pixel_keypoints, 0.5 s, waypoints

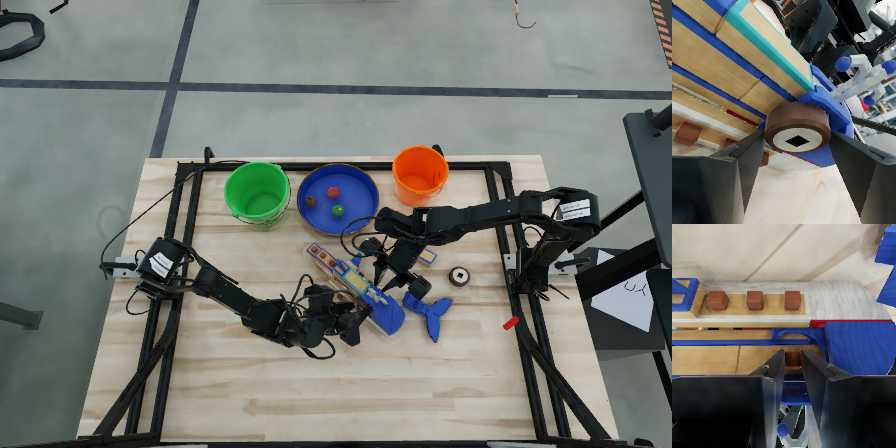R 104 157 961, -47 77 43, 73 62 -30, 13. L 55 204 943, 85 -19 48, 51 14 -85, 51. Camera 1021, -2 -43 -90

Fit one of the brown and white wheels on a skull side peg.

R569542499539593496546601501 L481647502531628509518617495
